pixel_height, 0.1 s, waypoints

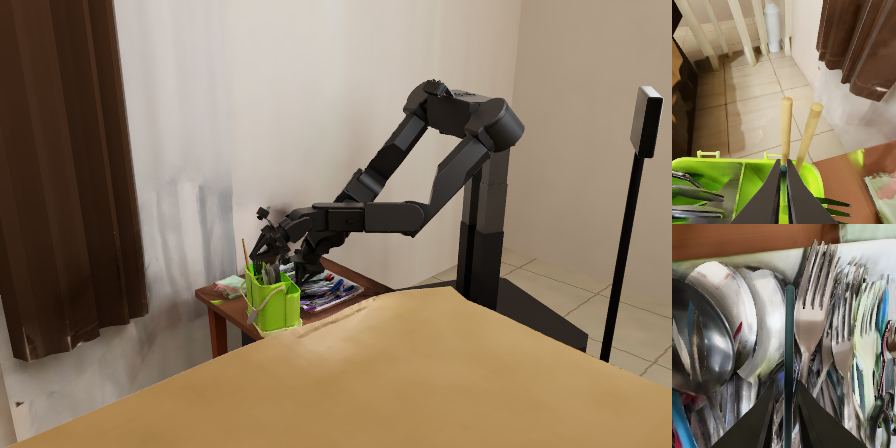R -114 839 1766, -38 91 15, -45 -32 83, 16. L -231 679 1594, -77 48 -41, -45 4 89, 4. Camera 868, 0 34 94, 100 0 0

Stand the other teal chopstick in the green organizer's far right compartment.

R300282025500501499484 L255260178501500498514
